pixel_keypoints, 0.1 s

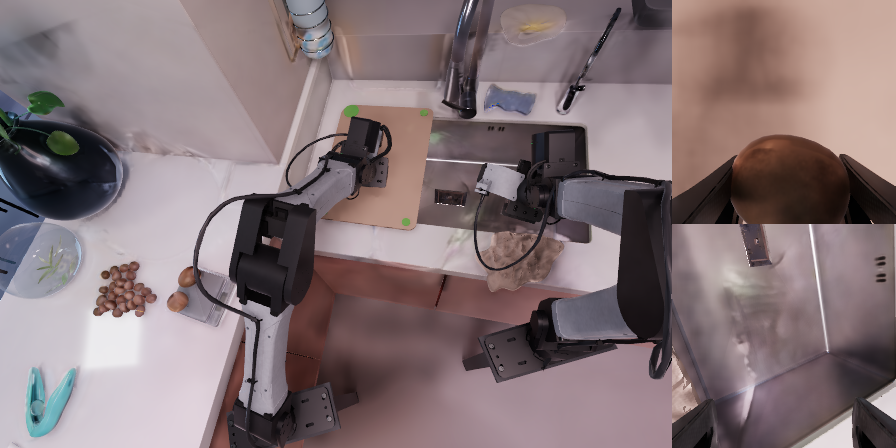R 386 -70 756, 18 -11 98, 27 -95 -16, 66. L 84 -129 866, 26 -14 95, 96 12 -25, 46. Camera 1080, -19 -40 -90

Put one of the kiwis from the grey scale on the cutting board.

R702453500673478499687424501 L538418539560421532537416532
